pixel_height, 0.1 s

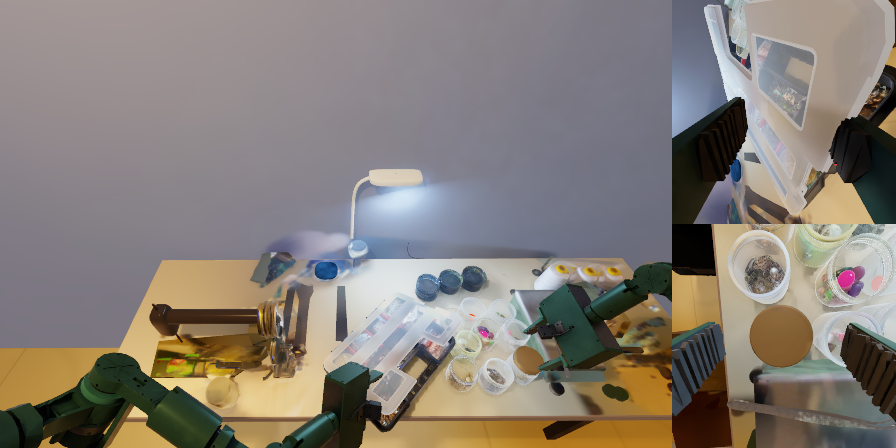R 481 758 333, -26 97 0, 1 0 100, 80. L 79 746 242, 57 62 54, -10 71 -70, 50. Base. Camera 902, 0 71 71, 100 1 0

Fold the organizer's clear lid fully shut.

R538348144500500500501 L375390146506506503501 B500500500
